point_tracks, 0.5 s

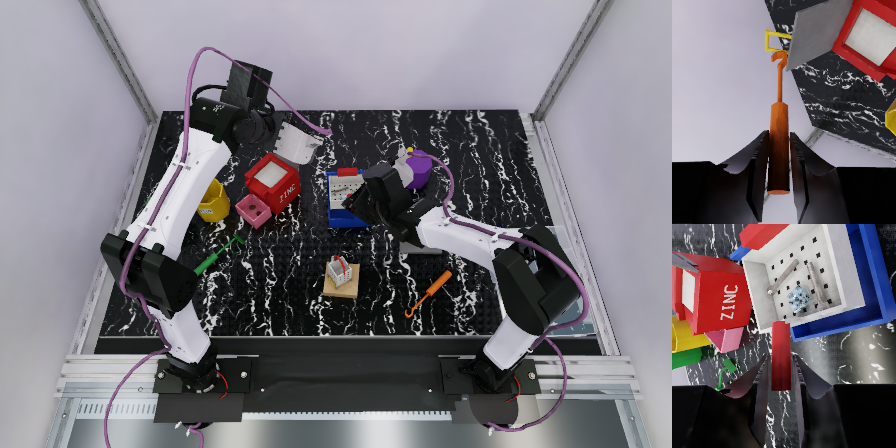R 33 -45 986, -34 -30 89, 74 50 46, 14. L -151 -209 873, 23 -17 96, -36 90 24, 16. Camera 952, -1 -51 -86
0: (371.5, 220.1, 0.879)
1: (344.7, 201.1, 0.978)
2: (355.3, 208.7, 0.994)
10: (237.0, 118.9, 0.758)
11: (260.5, 131.2, 0.877)
12: (265.9, 114.6, 0.868)

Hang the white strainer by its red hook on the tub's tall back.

0: (372.6, 227.0, 0.894)
1: (348.1, 206.7, 0.993)
2: (354.2, 210.9, 1.003)
10: (237.0, 119.0, 0.758)
11: (261.7, 127.6, 0.875)
12: (264.7, 118.3, 0.870)
